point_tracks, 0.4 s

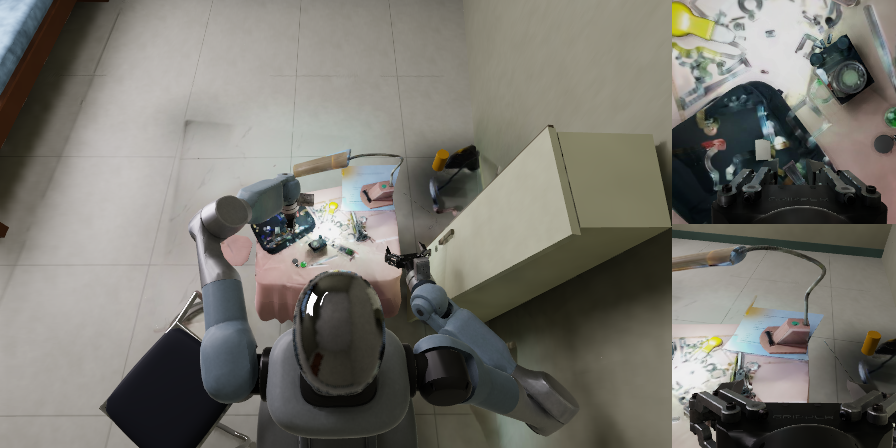R 222 66 1277, -9 -48 87, 99 -14 3, 104. L -168 21 1496, -2 46 89, -1 89 -46, 30. Camera 1386, 1 -47 -88
0: (412.1, 264.4, 1.172)
1: (384.3, 246.4, 1.275)
2: (420.7, 241.2, 1.278)
10: (290.6, 214.6, 1.389)
11: (292.8, 235.0, 1.485)
12: (293.5, 223.7, 1.507)

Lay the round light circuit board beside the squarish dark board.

10: (297.1, 243.2, 1.342)
11: (298.6, 263.6, 1.435)
12: (301.0, 250.0, 1.461)
